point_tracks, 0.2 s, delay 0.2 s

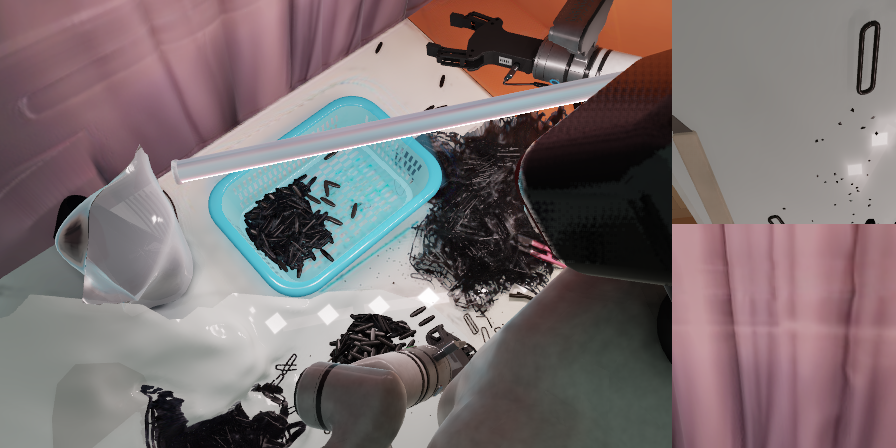R 161 -271 844, -81 -37 47, 55 -74 38, 62. L 175 175 778, 51 8 85, -51 -77 38, 4. Camera 789, 0 -43 -90
0: (527.8, 54.7, 0.788)
1: (434.0, 53.5, 0.828)
2: (461.4, 18.1, 0.859)
10: (434.6, 367.6, 0.676)
11: (462.7, 347.9, 0.783)
12: (473.6, 363.6, 0.774)

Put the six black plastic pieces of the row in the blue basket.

10: (433.7, 367.6, 0.674)
11: (462.5, 349.1, 0.781)
12: (471.4, 362.1, 0.773)
